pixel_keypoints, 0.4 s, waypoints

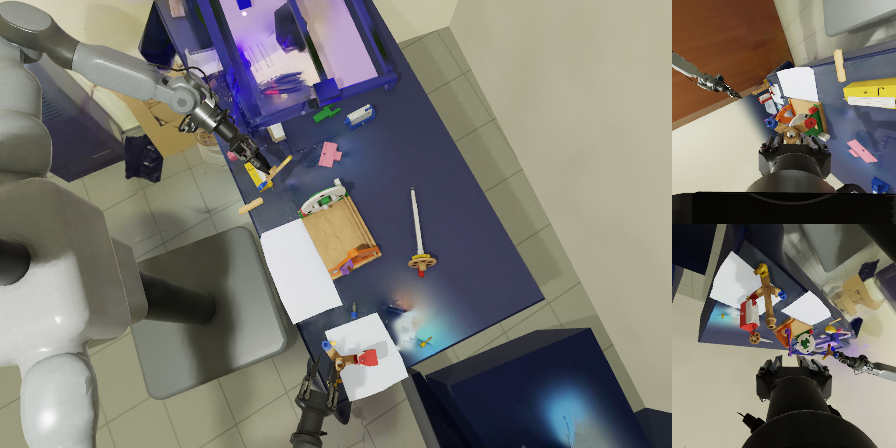R -22 321 1045, 22 -72 66, -94 -34 -7, 36. L -186 -147 1214, 70 68 24, 6 -38 92, 35. Camera 1344, 0 -25 -97

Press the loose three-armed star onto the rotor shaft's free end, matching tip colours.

R482797533510732531486718537 L399372500433418487431421514
